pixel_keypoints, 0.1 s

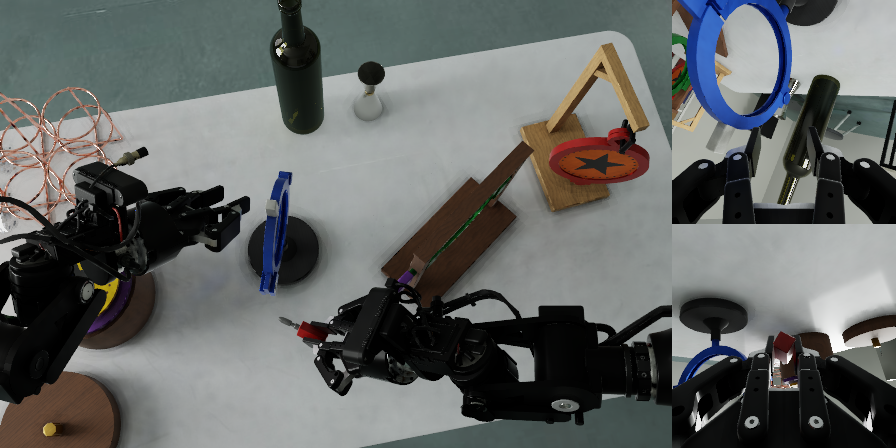R -26 149 894, -68 0 74, -42 82 -38, 21. L -138 -31 864, 60 -34 73, -80 -34 49, 44. Camera 1011, 0 -30 -96

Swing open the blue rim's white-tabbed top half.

R545684500484656496477676504 L318551496368465488408496491
